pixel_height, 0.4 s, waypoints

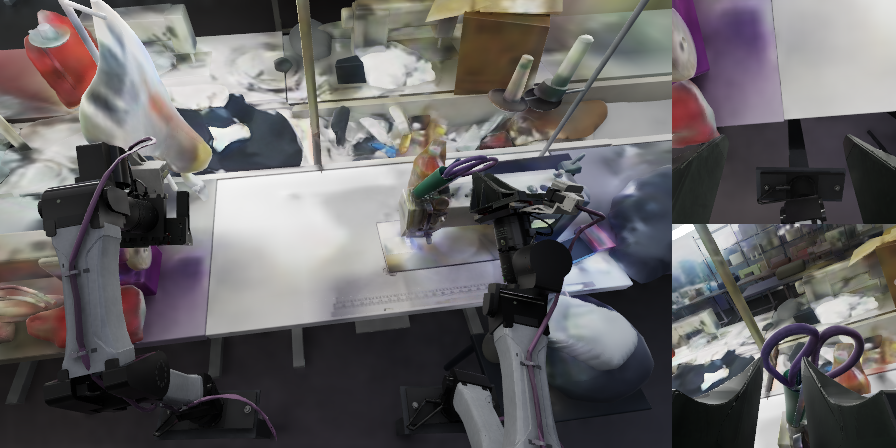R 275 484 427, -7 -35 93, 91 37 21, 29. L -347 595 362, -1 88 48, 100 -1 4, 87. Camera 901, 0 83 56, 100 1 0

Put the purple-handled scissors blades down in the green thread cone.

R481189386492500503499 L167240306
